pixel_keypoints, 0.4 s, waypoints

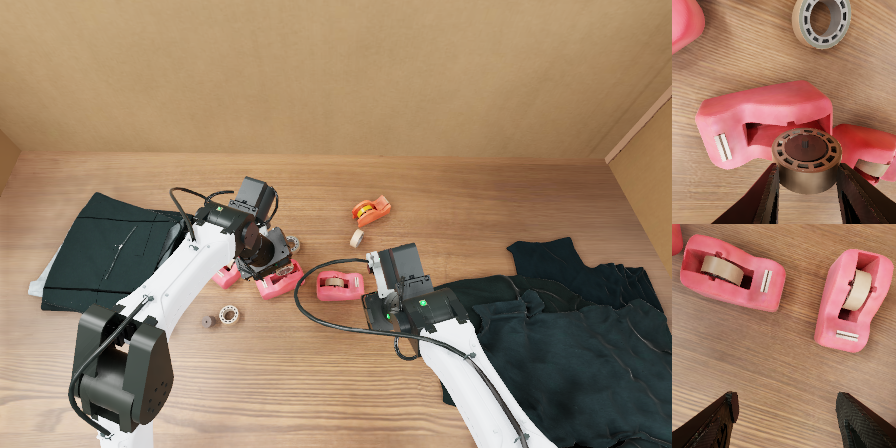R 92 151 789, -13 13 98, 96 -24 16, 57. L -115 86 867, 29 36 89, 88 -47 -9, 34. Camera 889, 2 -49 -87

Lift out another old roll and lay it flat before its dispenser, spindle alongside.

R567626500528629499569610501 L415552449451587449428585457
